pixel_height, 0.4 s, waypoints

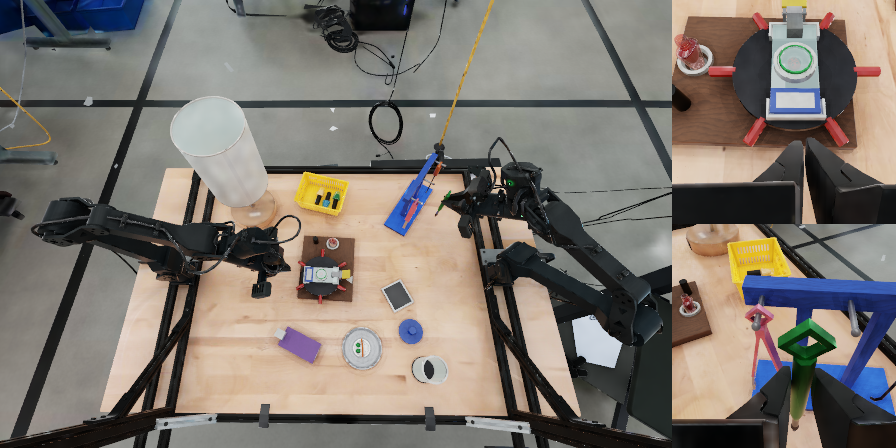R 286 737 402, -74 54 41, 49 0 87, 9. L -138 830 246, 65 76 -3, -3 -1 -100, 0. Camera 932, -1 91 41, 100 1 0

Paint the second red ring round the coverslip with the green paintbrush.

R438208230501489500491 L287269102500500500500
